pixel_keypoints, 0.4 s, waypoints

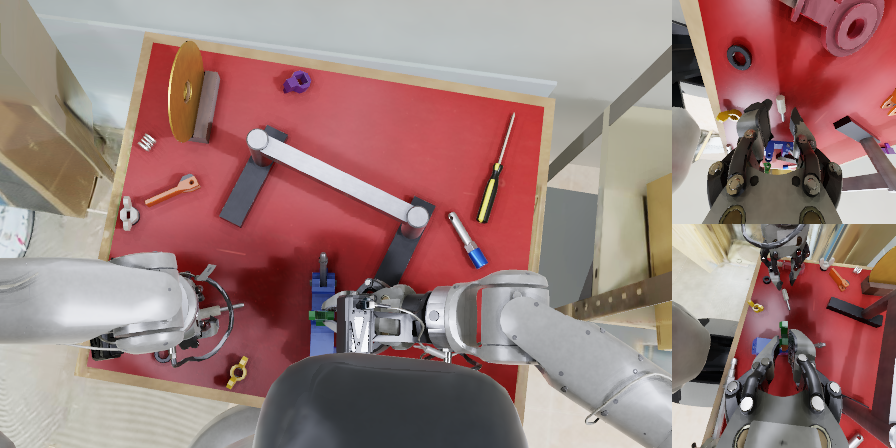R -7 117 1131, -87 4 50, 2 -99 13, 11. L -190 118 1206, 7 14 99, -17 -97 15, 22. Camera 1255, 0 -17 -99

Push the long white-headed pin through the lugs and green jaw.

R580638500494648501495626499 L343629529361615526367655527
